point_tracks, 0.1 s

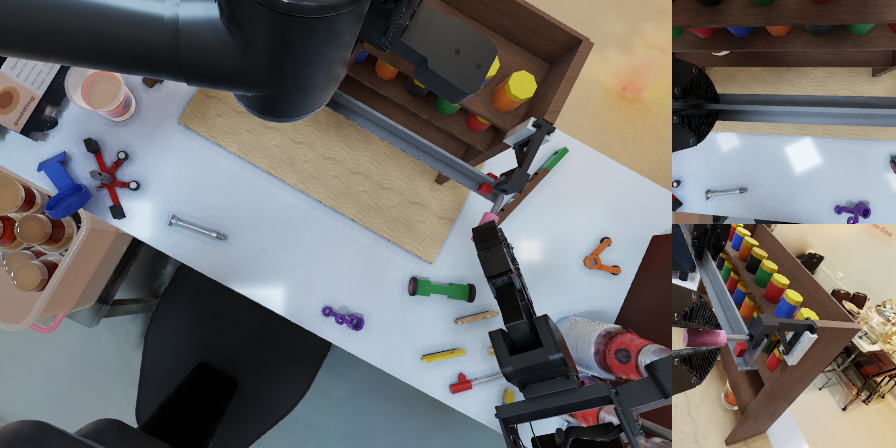R 172 14 485, -12 -82 56, 56 41 72, 16. L -17 -162 515, -13 9 99, -48 87 -15, 4. Camera 840, 9 -9 -99
0: (530.2, 341.1, 0.418)
1: (485.3, 230.6, 0.473)
2: (495.1, 243.0, 0.498)
10: (334.8, 33.7, 0.397)
11: (317.1, 95.4, 0.513)
12: (326.9, 78.6, 0.517)

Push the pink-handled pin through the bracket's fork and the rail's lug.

0: (533.1, 335.1, 0.418)
1: (489.9, 228.4, 0.479)
2: (495.3, 235.6, 0.493)
10: (335.0, 33.7, 0.397)
11: (317.9, 93.9, 0.514)
12: (326.1, 80.1, 0.517)
